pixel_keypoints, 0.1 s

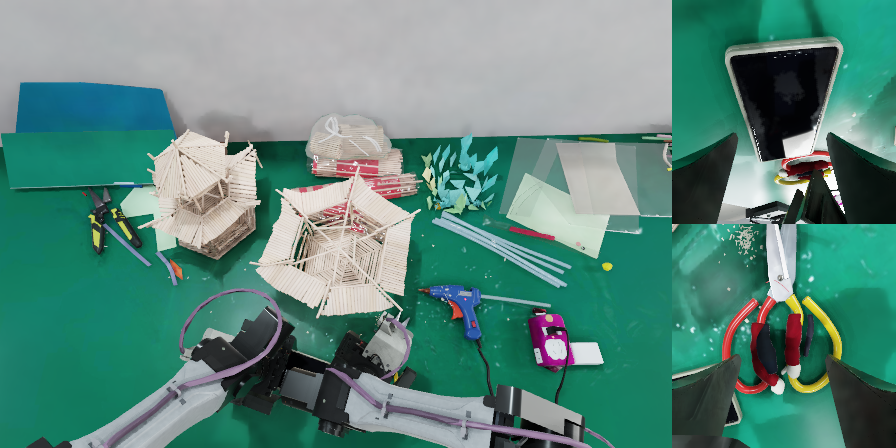R 61 285 806, 33 -7 94, 83 49 -26, 83. L -103 279 815, 5 28 96, 32 -91 25, 87. Camera 889, 1 -44 -90

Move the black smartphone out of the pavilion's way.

R513772519508701515557750515 L436711510459672509438755504
